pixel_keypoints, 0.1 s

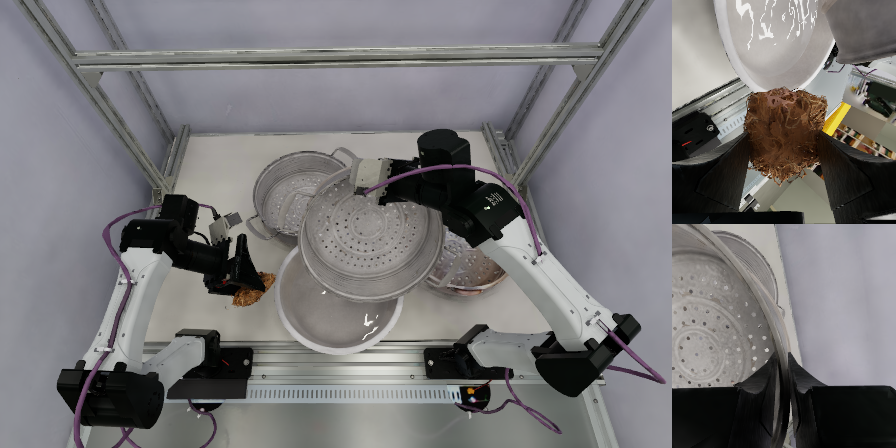R 81 -103 728, -67 -31 67, 17 -95 -27, 9. L -177 132 774, 72 30 62, 69 -33 -64, 64. Camera 953, -2 -51 -86

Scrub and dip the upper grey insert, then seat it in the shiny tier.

R598443427535427406536411404 L360558503422568510413576480
